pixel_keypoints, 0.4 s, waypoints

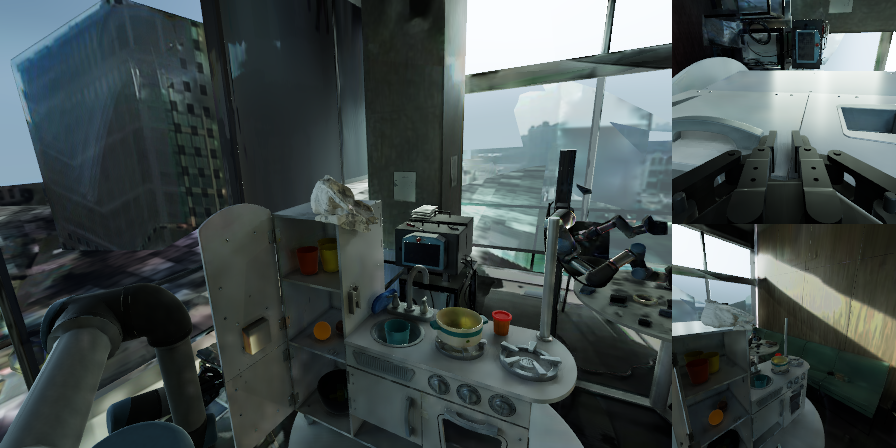R -339 477 1015, 71 -1 70, 7 -99 -9, 15. Camera 585, -7 -97 -24

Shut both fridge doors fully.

R356756476396744479396723479
